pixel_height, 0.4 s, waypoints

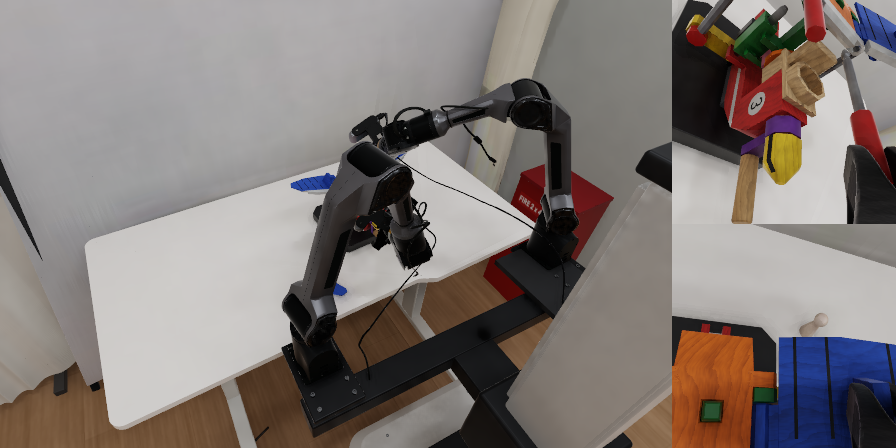R 112 621 921, -9 73 68, 81 -34 47, 8. L 123 664 754, -13 36 92, 60 -72 36, 12. Camera 840, 0 68 73, 100 0 0

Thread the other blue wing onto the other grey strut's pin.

R377160219500500500492 L388208186500500500488
